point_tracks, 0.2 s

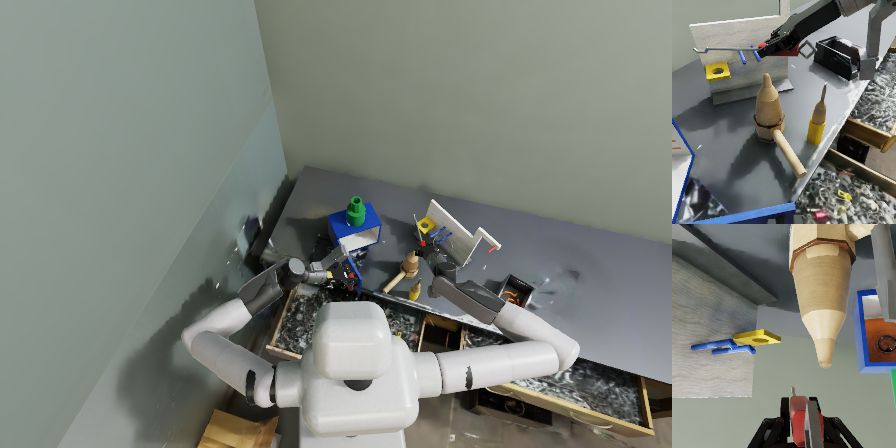R 321 75 1301, -5 -35 94, -100 7 -2, 18. L 62 191 1280, 77 13 63, 30 79 -54, 17. Camera 1340, -2 -56 -83
0: (432.7, 258.7, 1.189)
1: (428.0, 243.9, 1.301)
2: (417.8, 244.7, 1.300)
10: (327.1, 275.2, 1.205)
11: (354.7, 281.0, 1.270)
12: (351.3, 272.2, 1.290)

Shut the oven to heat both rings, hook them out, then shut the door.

0: (432.8, 258.7, 1.189)
1: (425.6, 244.1, 1.301)
2: (420.2, 244.5, 1.301)
10: (331.5, 273.9, 1.206)
11: (357.9, 277.3, 1.277)
12: (356.0, 272.6, 1.288)
